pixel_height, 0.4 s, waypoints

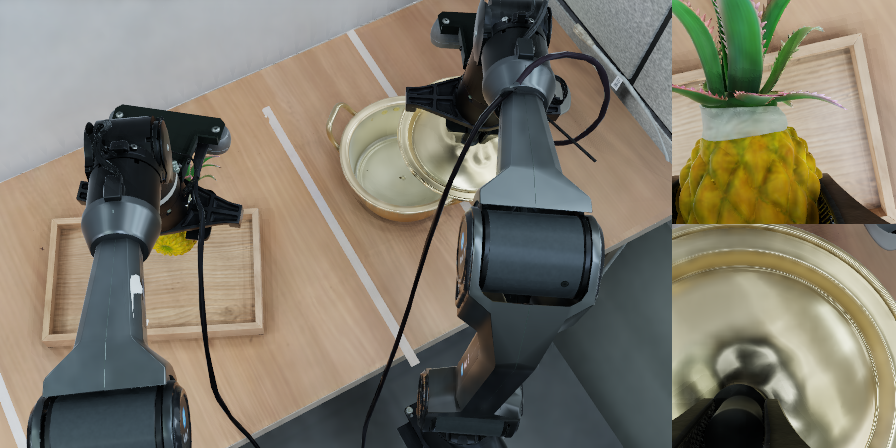R 157 842 505, -1 99 12, 100 2 -7, 22. L -178 837 384, -2 99 15, 99 4 -14, 54. Camera 979, 0 91 42, 100 0 0

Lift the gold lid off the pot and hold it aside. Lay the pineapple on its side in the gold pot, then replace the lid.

R552144142501533498478 L310153143509523495476
